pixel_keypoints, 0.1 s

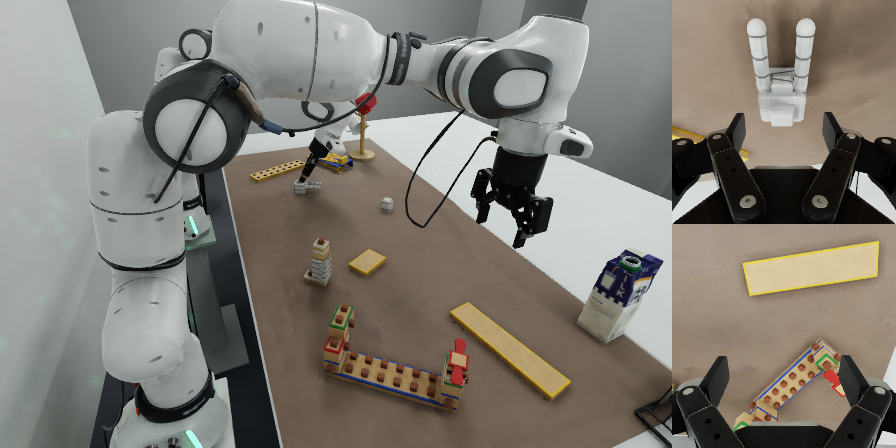R 299 20 665, -1 85 53, 39 49 -78, 87. L -127 -184 1393, -50 71 49, -8 53 -85, 70. Camera 647, 0 -85 -53

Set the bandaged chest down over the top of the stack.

R678426500640494503685540497 L480398506464442506467427506
